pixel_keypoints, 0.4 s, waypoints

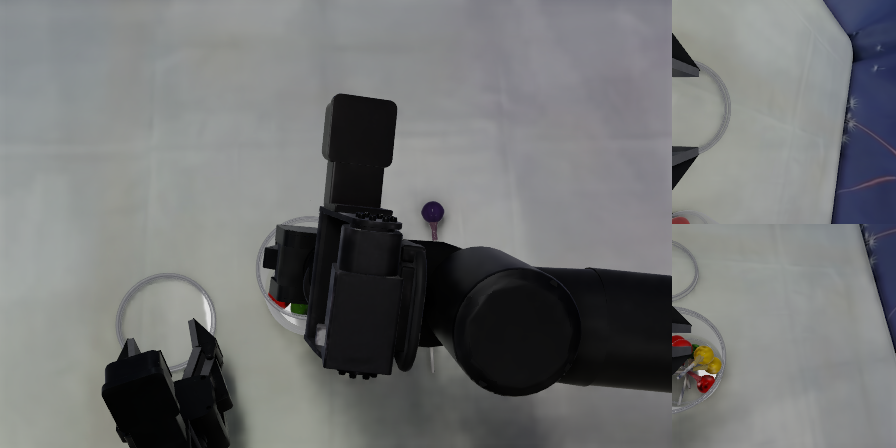R -29 22 735, -23 -11 97, 97 9 24, 11. L -161 115 795, -25 -58 77, 95 -29 8, 53. Camera 862, 0 -29 -96

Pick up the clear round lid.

R498570500452535501481539499 L300810507294667507257695508
